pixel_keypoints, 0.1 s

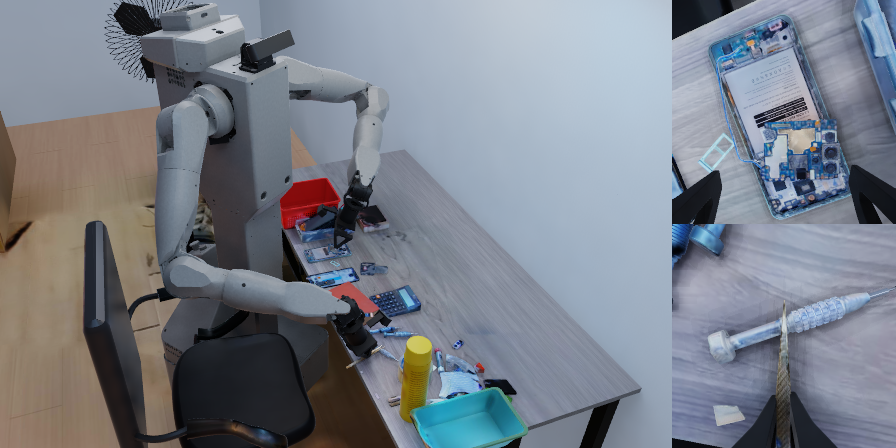R 86 371 1746, 30 67 68, 52 48 -71, 8. L 4 53 2133, -37 78 51, 5 -53 85, 77. Camera 1309, 0 -83 -56

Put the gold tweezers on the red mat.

R518659500528690498532696502 L516485510503514508502536512
